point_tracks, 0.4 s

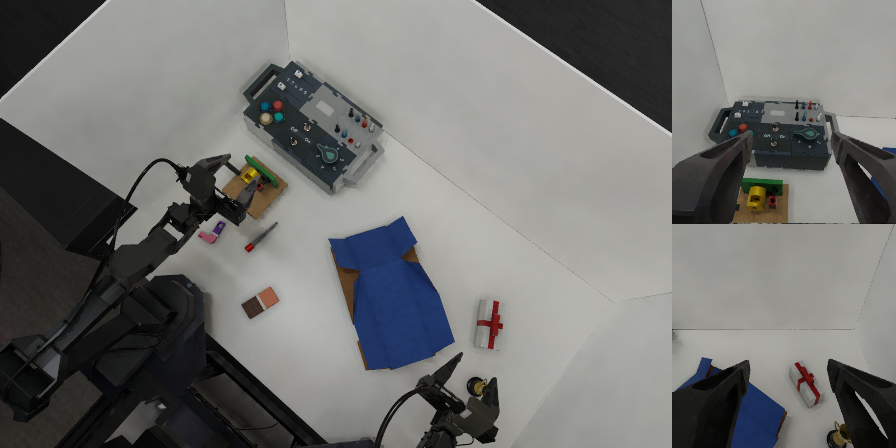R 254 270 881, 56 -64 53, 79 60 -10, 67. L -191 -109 970, 57 -68 47, 80 60 -10, 67. Camera 1269, 1 -22 -98
0: (446.4, 427.8, 0.818)
1: (455.4, 356.1, 0.886)
2: (494.4, 386.3, 0.877)
10: (199.5, 209.2, 0.914)
11: (258.1, 182.4, 0.965)
12: (224.5, 157.1, 0.974)

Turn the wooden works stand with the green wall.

0: (465.9, 411.9, 0.789)
1: (456.0, 353.9, 0.898)
2: (494.5, 384.1, 0.888)
10: (214.6, 180.6, 0.937)
11: (264.1, 171.4, 1.031)
12: (234.3, 143.1, 1.027)
